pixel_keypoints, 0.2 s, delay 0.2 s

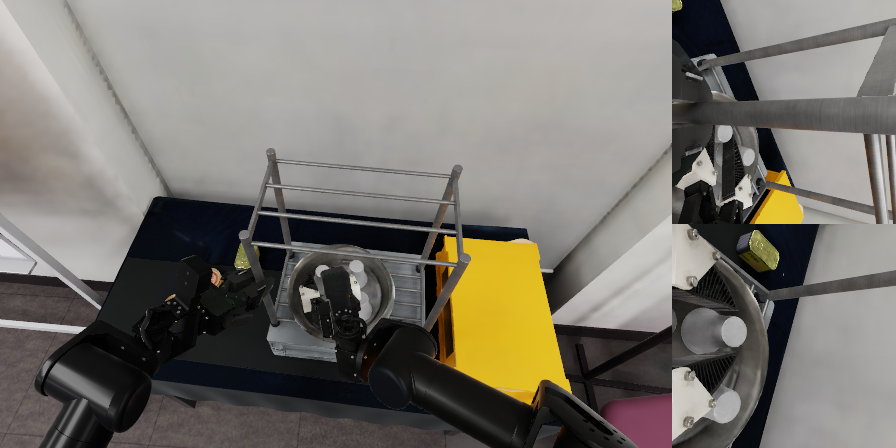R -34 126 951, -20 -31 93, 97 -20 14, 47. L -149 110 781, 55 -29 78, 78 51 -36, 18. Camera 1051, 0 -58 -82

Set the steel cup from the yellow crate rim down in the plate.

R498616452473583457504573459 L382619500432583504425576496
